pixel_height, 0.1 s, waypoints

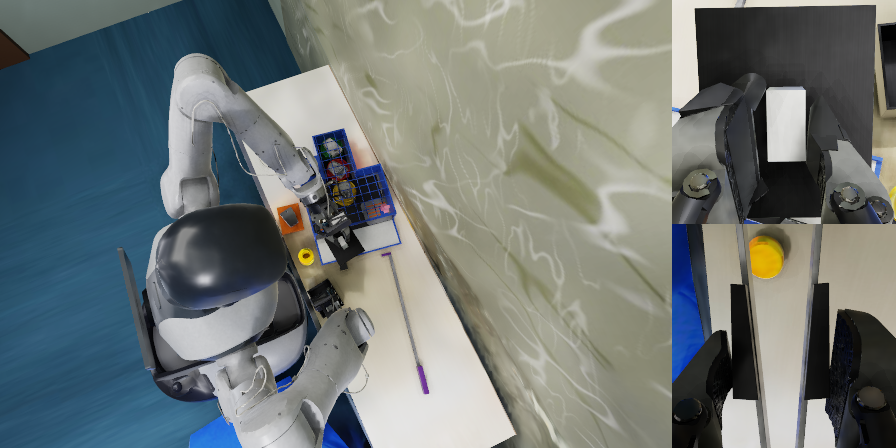R 39 1203 -1, 0 100 2, 86 -1 52, 44. L 24 1124 240, 50 55 -67, -85 15 -51, 17. Camera 1360, 1 97 25, 100 -1 0

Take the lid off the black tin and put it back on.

R340320122501499502489 L341241236500500500484
